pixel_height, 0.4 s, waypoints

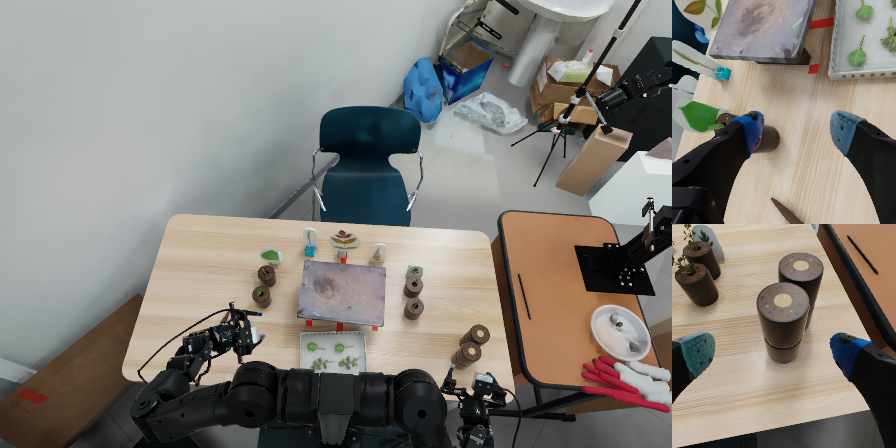R 401 1164 244, 20 41 89, 98 -1 -22, 89. L -185 1136 359, 68 58 46, 18 47 -86, 53. Camera 1309, 2 85 52, 100 -2 0

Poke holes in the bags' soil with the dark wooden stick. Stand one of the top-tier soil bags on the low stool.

R472372144500502500499 L251326154508523527499
